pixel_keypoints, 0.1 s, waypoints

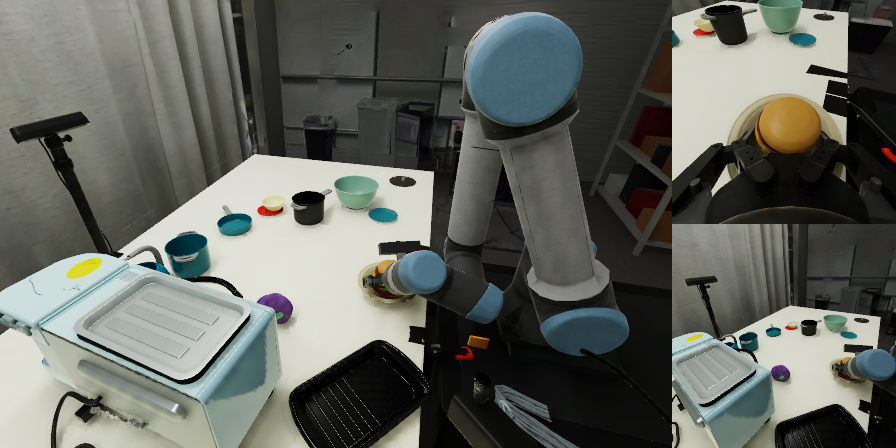R 135 150 883, -7 23 97, 100 -5 8, 84. Camera 608, 0 -86 -51

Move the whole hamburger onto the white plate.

R569577439533585447578581447
